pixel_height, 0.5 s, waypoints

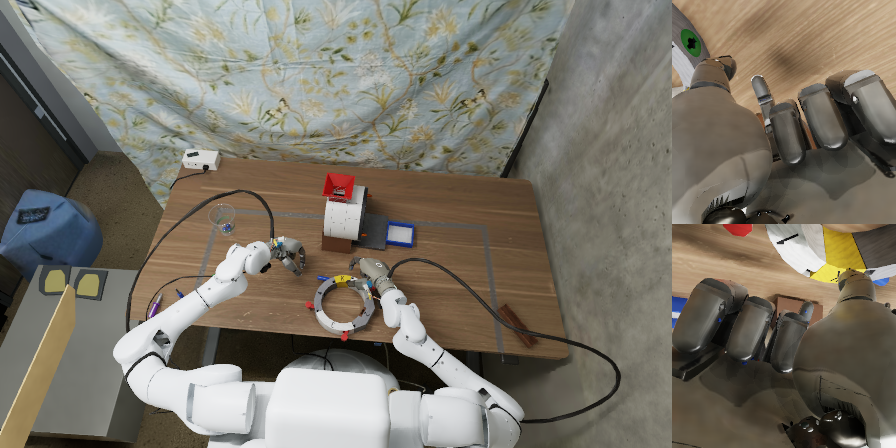R 64 1254 594, -47 88 12, -20 3 -98, 38, tips -39 -148 235, -35 -197 235, -9 -152 134, 12 -153 130, 32 -157 124. L -106 1240 607, 16 95 -27, 10 26 96, 21, tips -52 153 226, -51 182 227, -23 155 127, -2 156 126, 18 164 119. Camera 1329, 1 84 54, 100 -1 0

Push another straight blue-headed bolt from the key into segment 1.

R359280073499539504508t499502500i499497500m500500500 L270277092517471482503t500501500i500500500m500500500
